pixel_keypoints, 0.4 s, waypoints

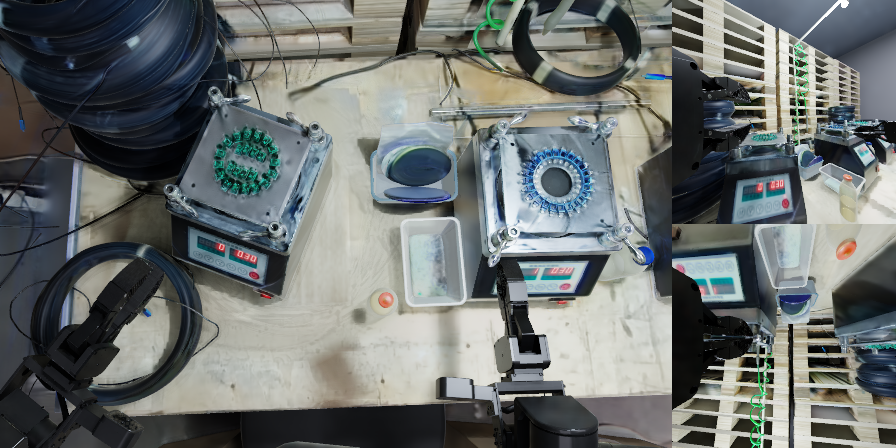R 266 68 831, -2 -93 38, 0 -38 -93, 3. L -257 65 729, 59 -79 15, 1 19 98, 40. Camera 1097, 0 -21 -98

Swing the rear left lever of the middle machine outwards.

R720672469705553459709548463 L255680500319575497305568503
